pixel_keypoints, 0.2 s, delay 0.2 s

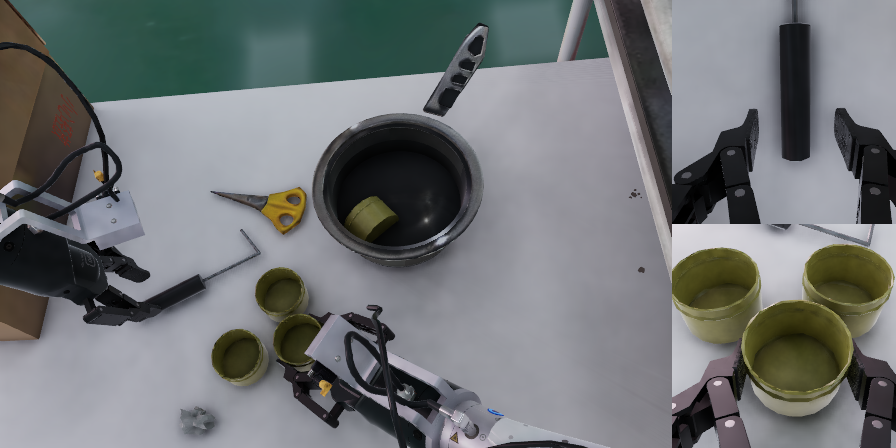R -45 145 706, -63 -17 76, 56 -77 30, 62. L -245 90 739, 38 33 87, 42 77 -47, 50. Camera 701, -15 -45 -88

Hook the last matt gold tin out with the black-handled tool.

R528730499446714501480641498 L241568500319636501306573499
